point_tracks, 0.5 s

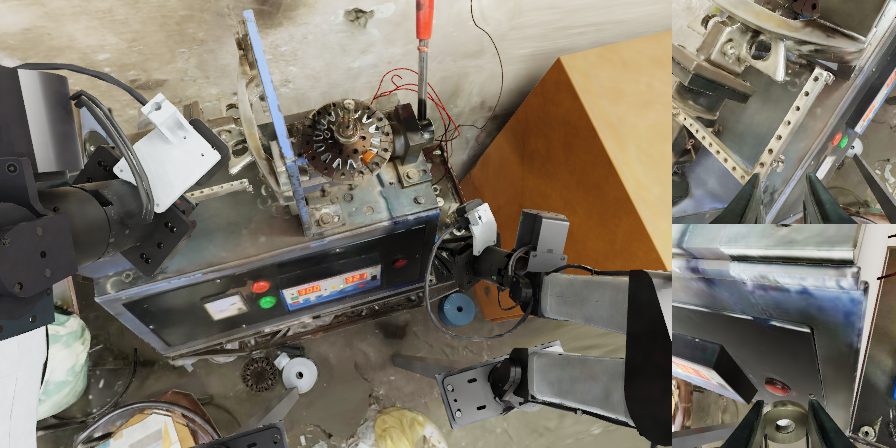R 189 42 746, -59 -22 78, 78 -41 48, 22. L -165 -27 434, 16 -20 97, 73 68 2, 22. Camera 1015, 0 -29 -96
0: (500.6, 267.6, 0.653)
1: (433.1, 252.6, 0.737)
2: (448.2, 242.6, 0.756)
10: (97.5, 220.2, 0.317)
11: (194.1, 212.4, 0.434)
12: (164.3, 184.9, 0.433)

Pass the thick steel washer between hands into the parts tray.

0: (495.9, 243.9, 0.755)
1: (449.5, 230.7, 0.859)
2: (457.1, 227.4, 0.866)
10: (90.6, 205.8, 0.321)
11: (145.8, 180.9, 0.438)
12: (128.3, 143.1, 0.420)
